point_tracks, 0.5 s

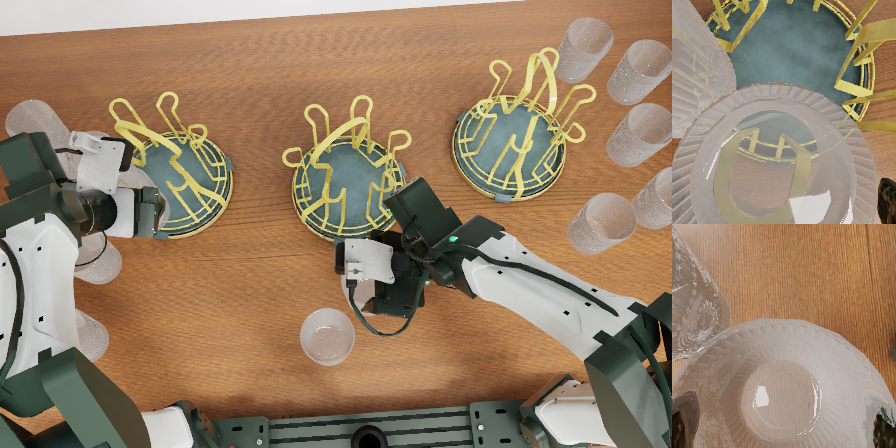R 49 90 845, -53 32 79, 0 -93 38, 77. L -302 -31 825, 14 -15 98, 99 10 -12, 93. Camera 903, -2 -34 -94
0: (420.0, 262.3, 0.751)
1: (369.2, 315.5, 0.827)
2: (367.5, 253.0, 0.863)
10: (82.9, 213.5, 0.707)
11: (166.6, 206.4, 0.818)
12: (94.4, 199.0, 0.832)

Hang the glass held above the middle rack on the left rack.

0: (439.1, 236.8, 0.670)
1: (364.7, 279.7, 0.738)
2: (369.0, 242.1, 0.765)
10: (32.5, 199.9, 0.617)
11: (140.6, 183.9, 0.717)
12: (64.7, 181.2, 0.744)
